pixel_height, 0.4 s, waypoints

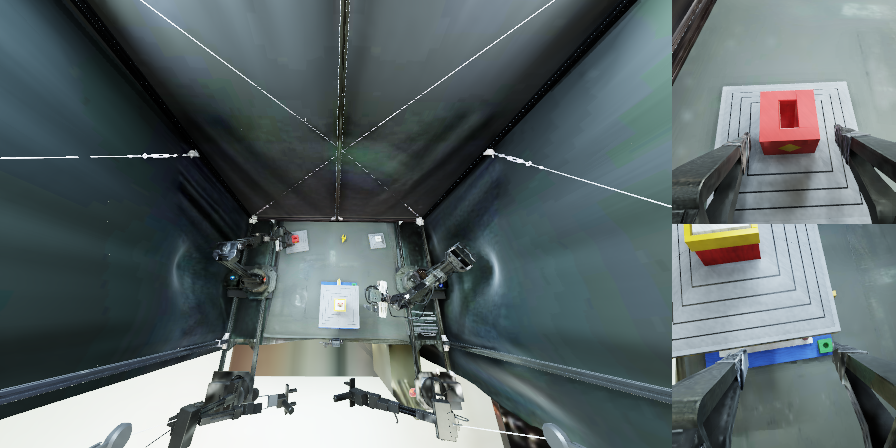R 154 980 73, -69 72 11, 13 -2 99, 61. L -270 1173 442, 85 51 14, 18 -2 -98, 63. Camera 1234, 1 90 43, 100 -1 0

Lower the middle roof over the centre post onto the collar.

R365298254500500500501 L295239054501500499501
